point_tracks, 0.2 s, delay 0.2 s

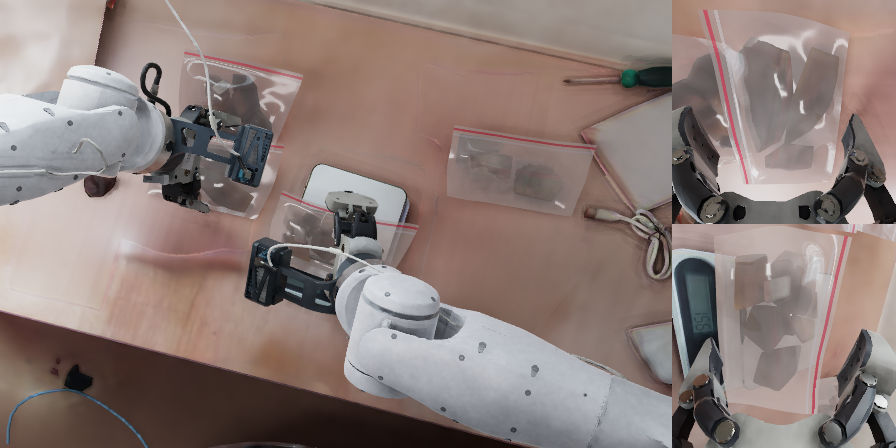R 2 18 1030, -22 -36 91, 18 -93 -32, 109. L -151 -74 1092, 41 13 90, -24 97 -3, 114. Camera 1043, 0 -31 -95
0: (362.7, 279.9, 0.921)
1: (328.1, 287.3, 1.051)
2: (347.9, 188.0, 1.010)
10: (162.3, 146.5, 0.984)
11: (205.1, 216.7, 1.090)
12: (230.5, 115.4, 1.094)

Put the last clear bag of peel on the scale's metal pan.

0: (382.8, 280.8, 0.885)
1: (343.0, 293.3, 1.014)
2: (365.0, 185.8, 0.976)
10: (166.6, 148.2, 0.936)
11: (211.9, 223.4, 1.042)
12: (240.2, 113.8, 1.045)
